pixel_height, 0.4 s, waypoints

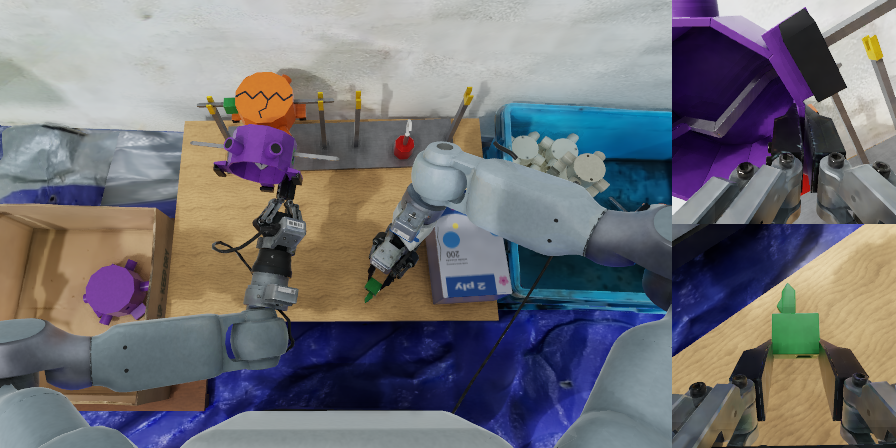R 68 966 160, -32 82 -47, -81 2 58, 29. L -96 784 330, 14 -5 99, 88 46 -10, 4. Camera 1184, -2 96 28, 100 2 0

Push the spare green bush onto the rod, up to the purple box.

R382237327506550499471 L290172400500500500496
